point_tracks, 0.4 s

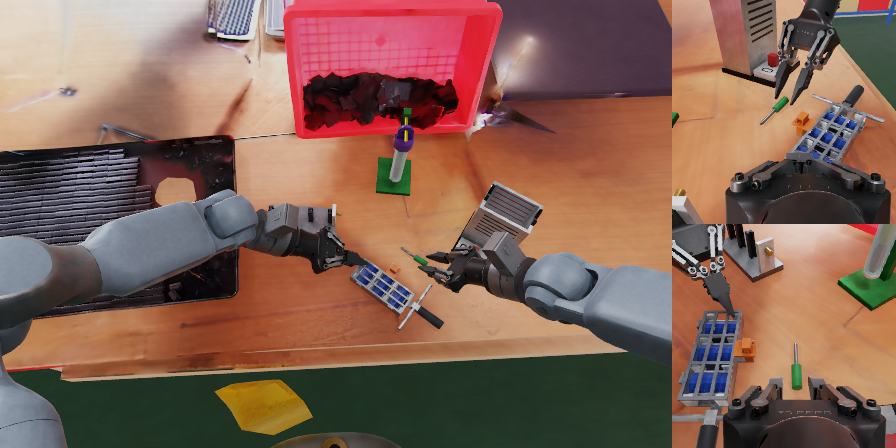R 184 80 941, -52 -4 86, 63 -70 34, 27. L 57 80 929, 81 29 50, -6 90 -42, 0. Camera 901, 1 -43 -90
0: (470.6, 270.5, 0.838)
1: (419.2, 271.4, 0.933)
2: (432.1, 254.6, 0.949)
10: (314.7, 247.4, 0.869)
11: (364.1, 267.9, 0.924)
12: (364.5, 258.7, 0.933)

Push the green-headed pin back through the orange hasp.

0: (467.7, 269.7, 0.846)
1: (417.0, 270.7, 0.940)
2: (430.1, 253.8, 0.957)
10: (314.0, 248.4, 0.870)
11: (363.1, 269.0, 0.927)
12: (363.5, 259.8, 0.935)
